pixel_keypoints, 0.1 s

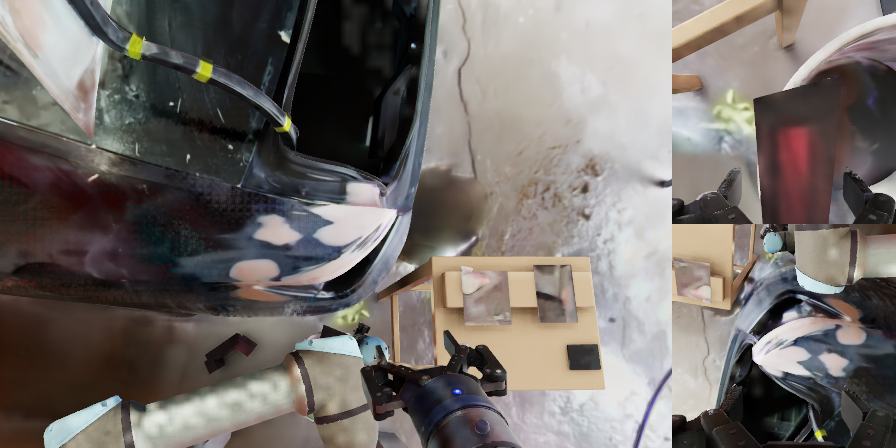R 92 146 594, -14 -26 95, -98 16 -10, 80. L 47 389 1601, -16 18 97, -43 87 -24, 83. Camera 2003, 6 -23 -97

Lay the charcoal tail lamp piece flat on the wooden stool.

R612774501614672500538694501 L521683510510693513517666507
